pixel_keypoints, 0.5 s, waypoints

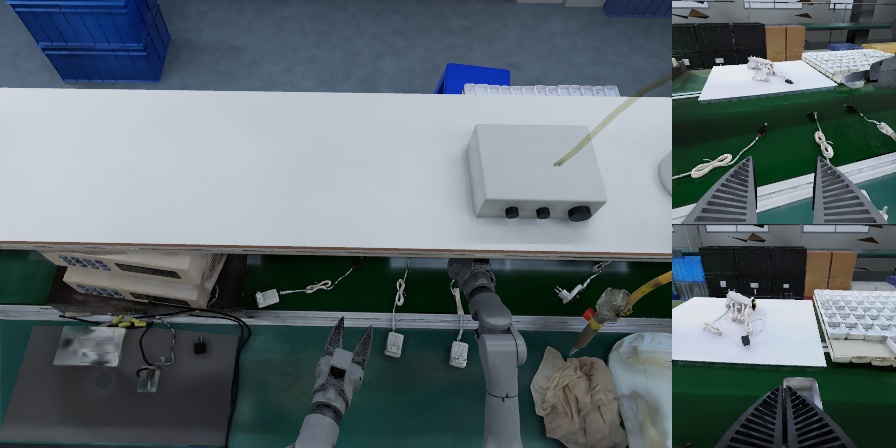R 327 23 1321, -4 -59 81, 100 -4 2, 1. L 47 251 1171, 28 -55 79, 95 27 -14, 61. Camera 1278, 0 -46 -89

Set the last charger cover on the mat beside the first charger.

R610588480597544482602544482 L482722489514670489479654490
